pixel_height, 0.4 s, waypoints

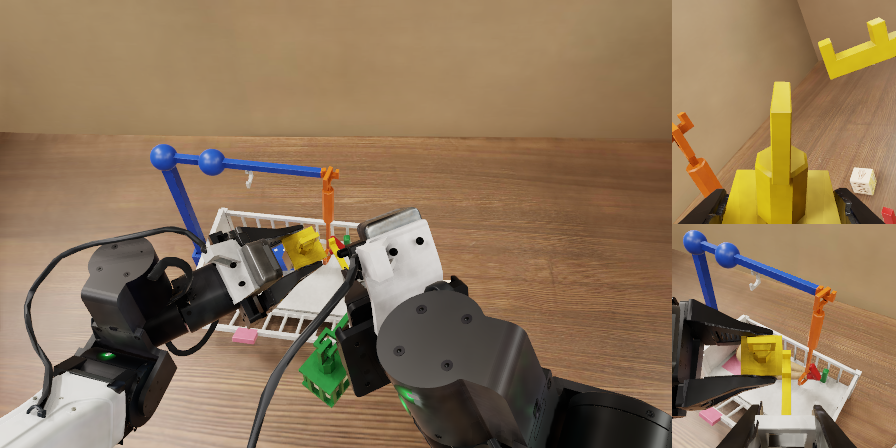R 10 372 224, -38 36 85, 91 -2 41, 22. L -55 457 311, 86 4 50, 45 40 -80, 39. Camera 703, -3 80 61, 100 4 0

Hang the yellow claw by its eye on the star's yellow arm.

R353284333500492502489 L303243265505502499489
